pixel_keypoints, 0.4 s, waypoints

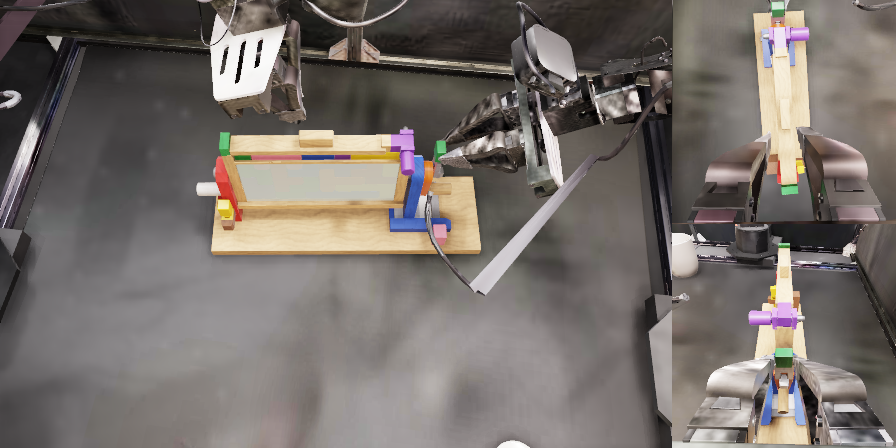R 122 -80 635, -86 21 46, 0 -91 41, 15. L -40 -118 564, 32 44 84, -6 89 -44, 20. Camera 699, -1 -43 -90

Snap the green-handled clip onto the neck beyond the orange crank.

R722352523611410527610386517 L402177500457345498461289502
